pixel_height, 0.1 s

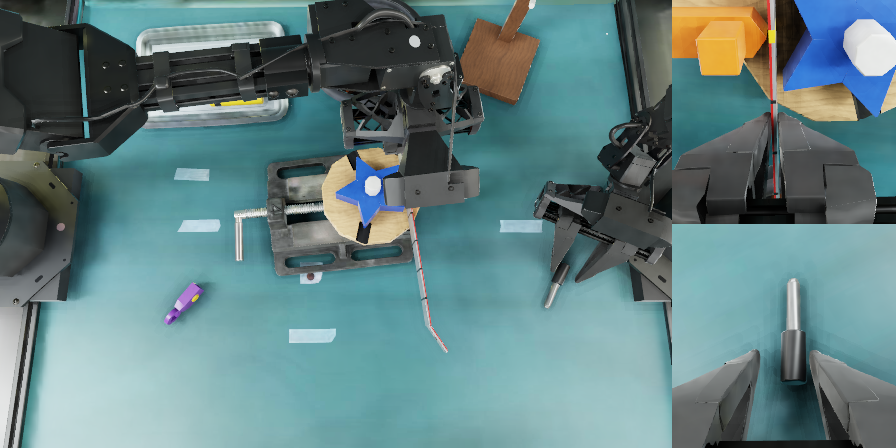R 297 658 91, -25 71 -66, -89 10 44, 27. L 69 581 237, 0 100 0, -99 0 -11, 3. Camera 674, -2 97 23, 100 2 0

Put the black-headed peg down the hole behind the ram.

R566268017500500500499 L401146093500500500497
